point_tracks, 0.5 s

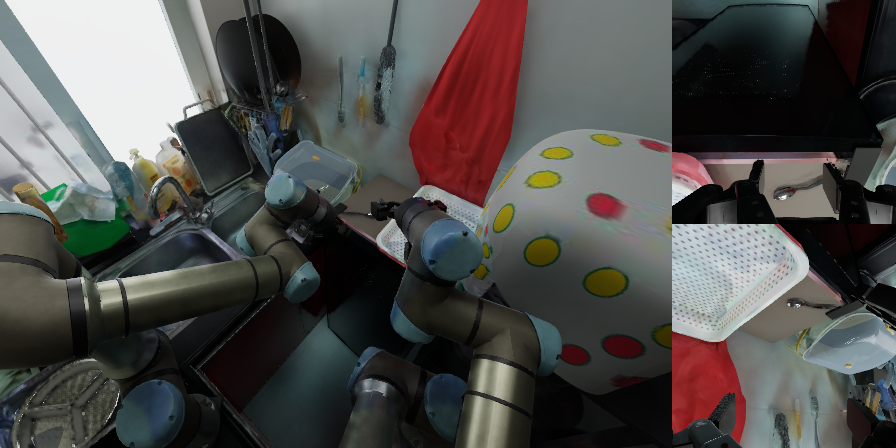R 149 -51 691, -3 -29 96, -100 3 -2, 88. L 13 6 882, 40 24 89, -72 -51 46, 51. Camera 1104, 0 -66 -75
0: (414.6, 215.9, 0.577)
1: (422.9, 201.6, 0.693)
2: (377.0, 202.7, 0.690)
10: (322.8, 215.3, 0.776)
11: (331.8, 219.8, 0.898)
12: (349.2, 232.1, 0.866)

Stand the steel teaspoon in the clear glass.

10: (328.2, 209.4, 0.787)
11: (337.0, 216.0, 0.909)
12: (352.2, 230.0, 0.875)
